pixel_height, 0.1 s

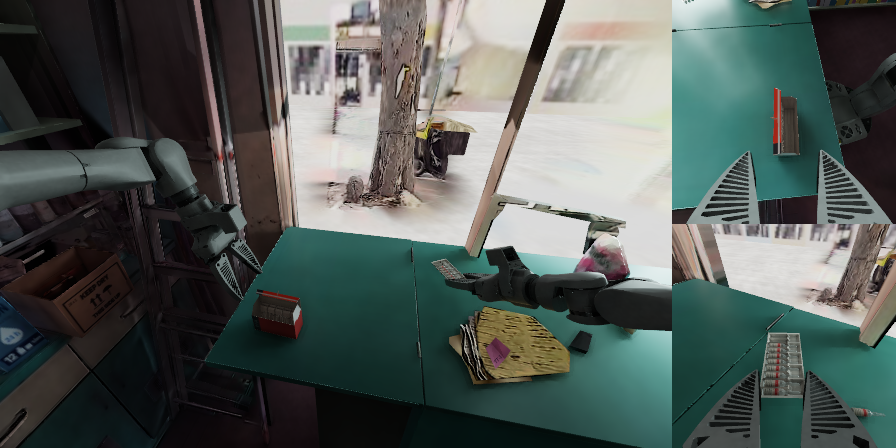R 370 585 596, -26 61 75, 94 0 33, 59. L -221 495 493, 39 92 -10, -26 1 -97, 83. Base. Camera 644, 0 54 84, 100 0 0

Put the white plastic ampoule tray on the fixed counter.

R457282040501502500494 L248284145499500500501 B500500500
